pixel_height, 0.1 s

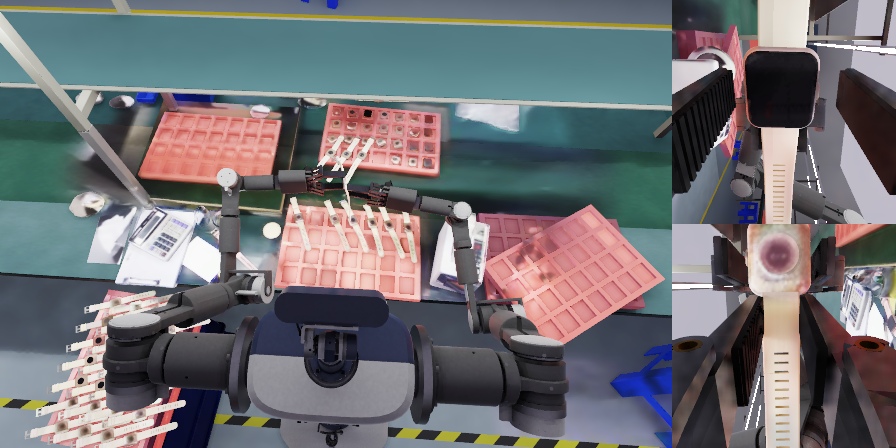R 46 979 645, -98 0 22, 0 100 1, 20. L 15 974 680, 100 0 4, 0 -100 0, 55. Camera 1280, 0 88 48, 100 0 0

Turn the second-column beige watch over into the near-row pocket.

R352191302500500500496 L342181304500500500502
